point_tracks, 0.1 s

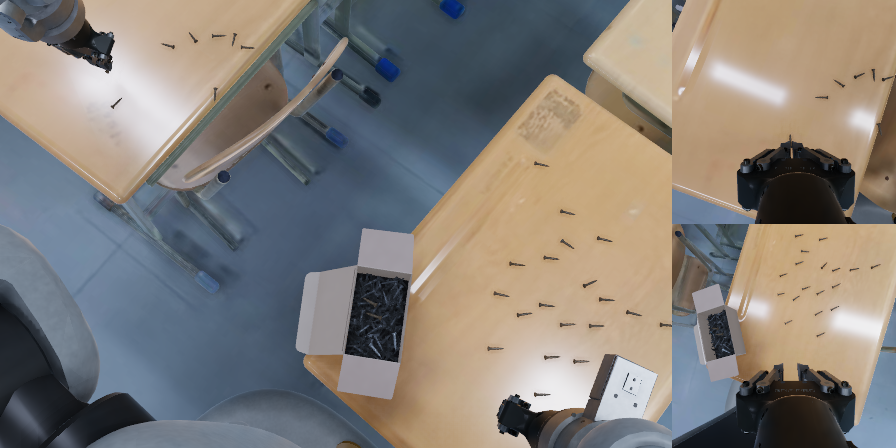R 202 216 860, -8 7 99, 90 43 4, 20. L -339 -235 1113, 6 14 99, 95 29 -10, 4. Camera 1029, 0 -30 -95
0: (549.6, 433.4, 0.740)
1: (496.1, 404.6, 0.859)
2: (527.4, 419.3, 0.861)
10: (75.1, 34.1, 0.994)
11: (115.1, 68.1, 1.112)
12: (100.0, 63.7, 1.114)

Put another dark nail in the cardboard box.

0: (549.3, 433.5, 0.740)
1: (495.9, 404.6, 0.859)
2: (527.2, 419.2, 0.861)
10: (76.6, 28.5, 0.950)
11: (117.2, 64.6, 1.067)
12: (104.7, 60.0, 1.069)
